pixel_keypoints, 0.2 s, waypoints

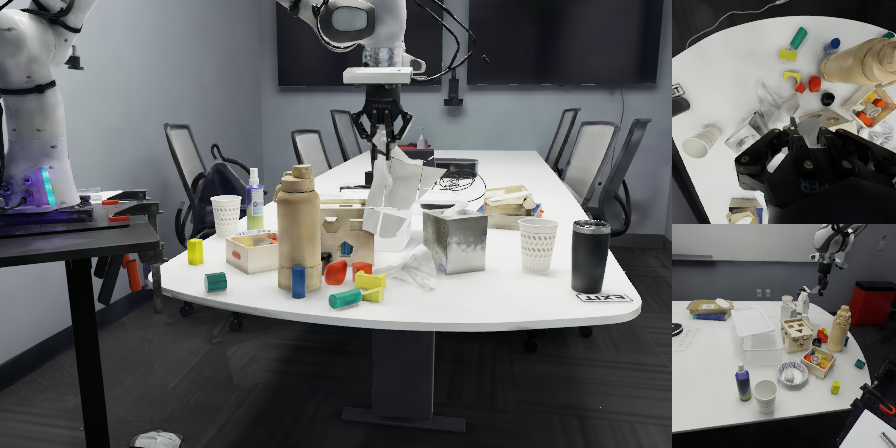R 97 -148 1315, -1 98 19, -95 -7 30, 25. Camera 403, -1 -98 -20

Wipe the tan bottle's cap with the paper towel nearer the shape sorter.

R525271474527359477518359473
